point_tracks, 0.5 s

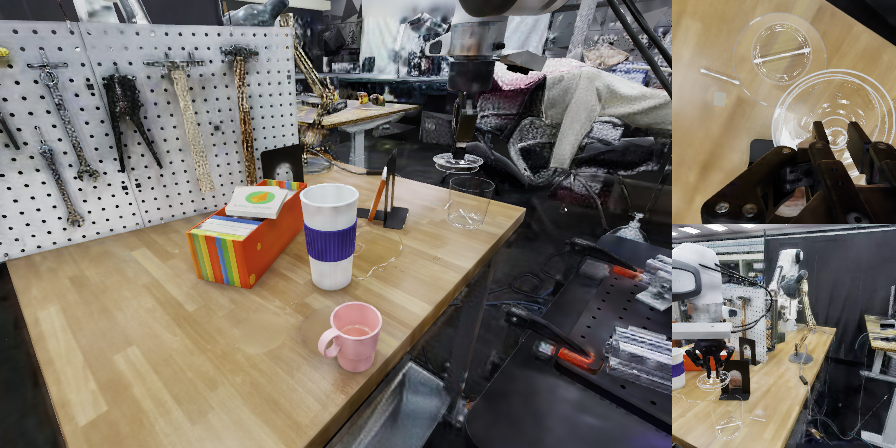R 243 -142 642, 2 89 46, -23 45 -87, 22. Camera 346, -2 -89 -46
0: (468.7, 86.4, 0.587)
1: (457.6, 149.4, 0.660)
2: (459.7, 154.9, 0.623)

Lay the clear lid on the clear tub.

0: (482.8, 100.4, 0.621)
1: (471.3, 160.3, 0.685)
2: (472.6, 163.0, 0.667)
